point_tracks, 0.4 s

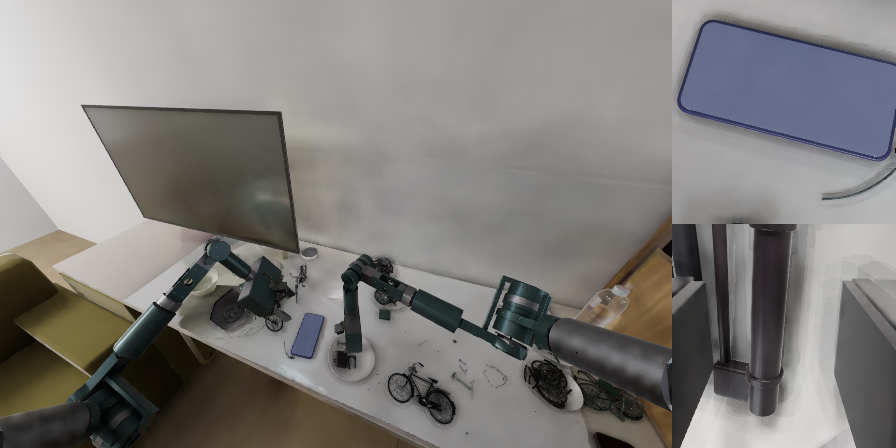R 55 378 738, 7 84 54, -1 -54 84, 30. L -148 252 710, 58 68 45, 2 55 -84, 80. Base. Camera 748, -1 -84 -54
0: (351.9, 318.1, 0.673)
1: (353.7, 348.8, 0.717)
2: (352.6, 333.6, 0.759)
10: (260.1, 283.5, 0.655)
11: (285.5, 319.6, 0.668)
12: (290.6, 292.3, 0.751)
base: (0.000, 0.000, 0.000)

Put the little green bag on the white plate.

0: (352.0, 314.5, 0.661)
1: (354.1, 346.6, 0.703)
2: (352.8, 330.5, 0.748)
10: (260.0, 283.6, 0.655)
11: (285.4, 319.7, 0.668)
12: (290.6, 292.3, 0.751)
